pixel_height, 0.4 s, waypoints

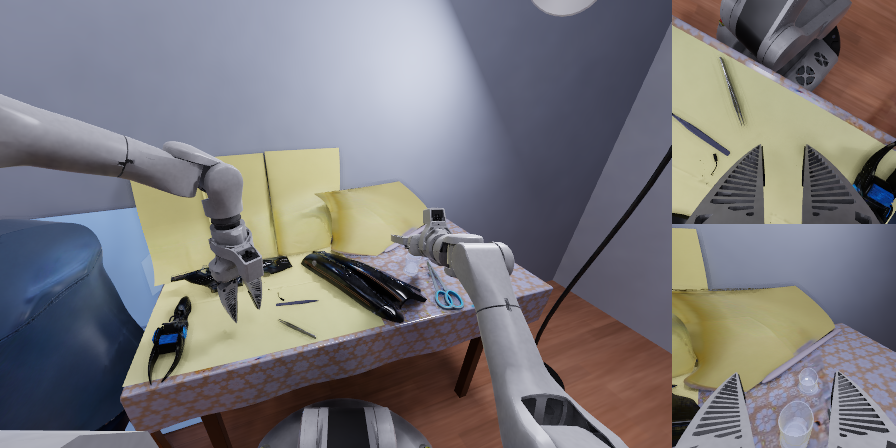R 245 445 758, -3 42 91, 100 3 2, 119. L -225 496 497, 0 100 0, -71 0 -70, 52. Base. Camera 571, 0 46 89, 100 0 0

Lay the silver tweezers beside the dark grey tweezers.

L294318038499468500483 B500500500
